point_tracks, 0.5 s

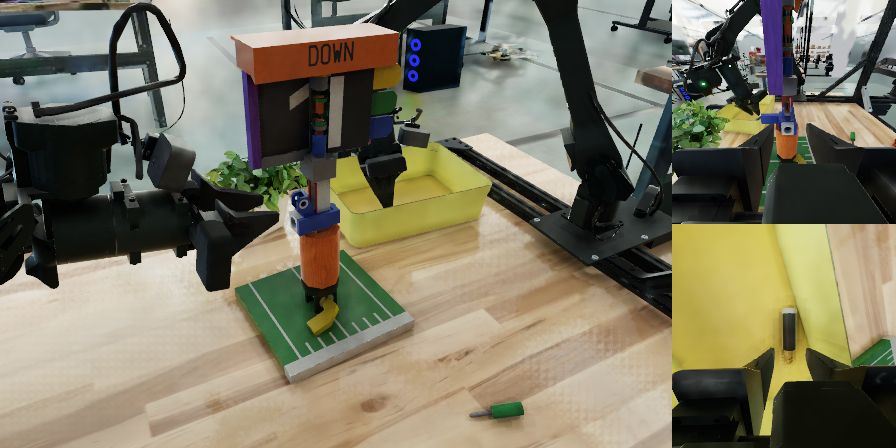R 79 -36 790, 19 93 31, 5 31 -95, 35. L -78 -14 517, 85 -12 51, 50 48 -72, 35. Camera 452, 0 -83 -55
0: (373.3, 126.9, 0.753)
1: (383.4, 197.1, 0.816)
2: (388.3, 206.3, 0.765)
10: (139.9, 224.0, 0.456)
11: (271.9, 222.7, 0.497)
12: (251.4, 198.6, 0.537)

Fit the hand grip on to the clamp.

0: (375.5, 140.2, 0.759)
1: (385.9, 208.7, 0.823)
2: (391.0, 218.9, 0.770)
10: (140.1, 224.0, 0.456)
11: (272.1, 222.9, 0.497)
12: (251.4, 198.6, 0.537)
